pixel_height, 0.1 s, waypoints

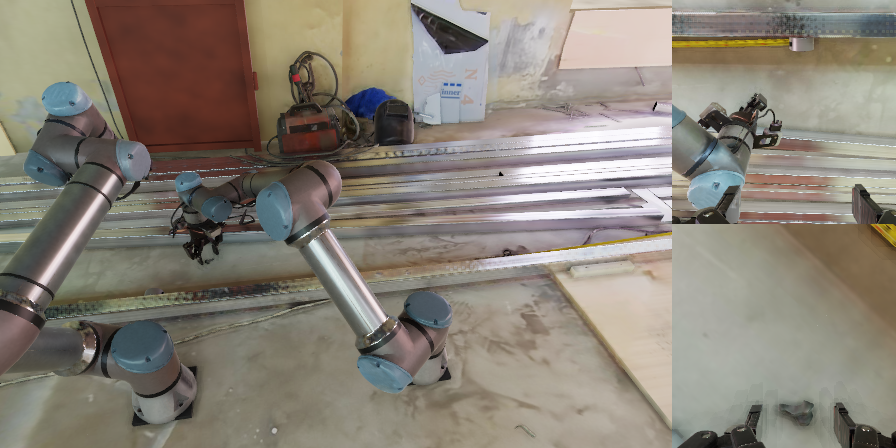R -440 982 1055, 0 100 0, -63 0 -78, 59. L -540 583 927, -5 88 47, -99 2 -14, 88. Camera 1003, 0 62 78, 100 0 0

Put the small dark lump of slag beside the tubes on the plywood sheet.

R209258016500501500478
